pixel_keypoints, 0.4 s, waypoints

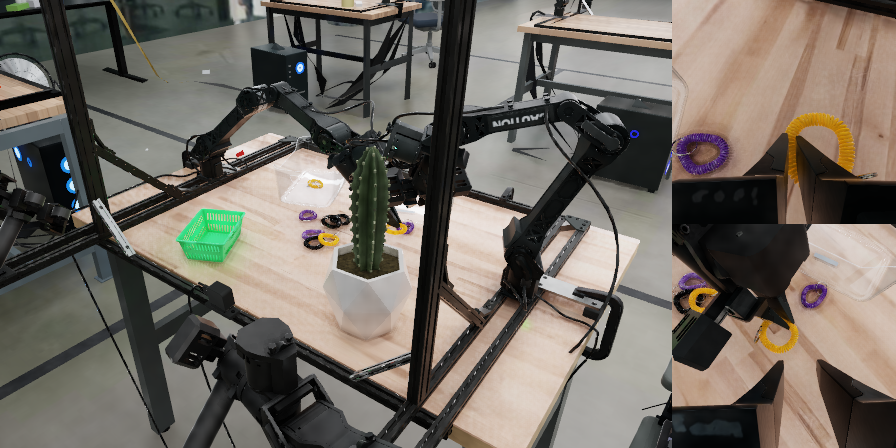R 167 -43 1161, -15 44 89, 96 -15 23, 23. L 138 -4 1261, 63 74 21, -29 48 -83, 4. Camera 695, 0 -87 -50

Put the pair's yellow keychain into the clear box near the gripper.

R595426500568472499588468501 L520376561547436569548432563
